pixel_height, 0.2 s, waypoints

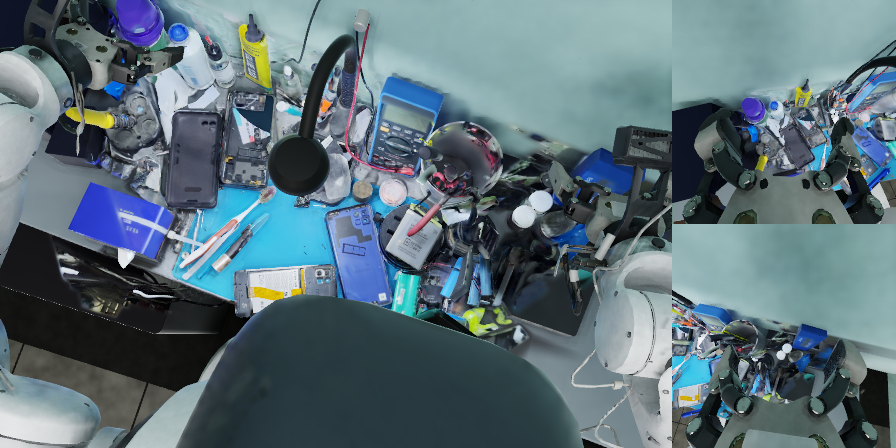R 322 709 194, 9 58 81, 99 2 -13, 120. L -242 687 370, 41 56 72, 86 1 -50, 120. Camera 1004, 0 98 18, 100 0 0

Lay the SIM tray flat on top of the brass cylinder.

R595173290497495499495
